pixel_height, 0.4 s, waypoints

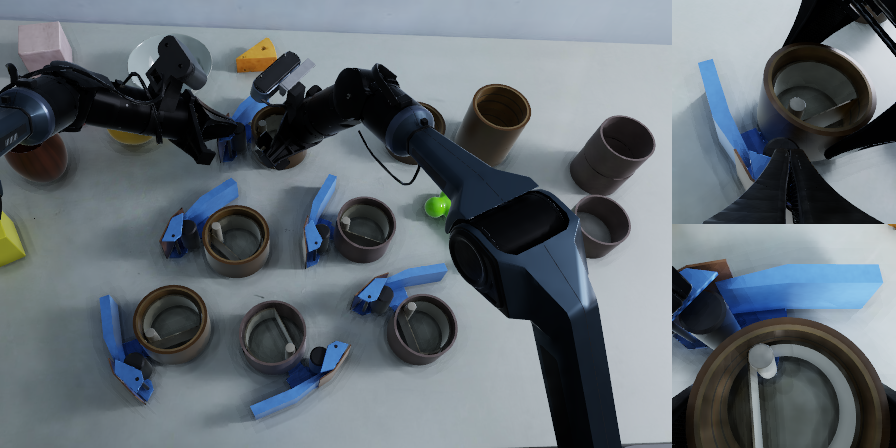R -27 668 501, -47 81 34, 59 1 81, 87. L -105 638 486, 73 60 33, 50 -14 -85, 2. Camera 704, 8 88 46, 100 -9 0

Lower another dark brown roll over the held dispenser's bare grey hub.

R281135034499500500512 L225131057497499502499
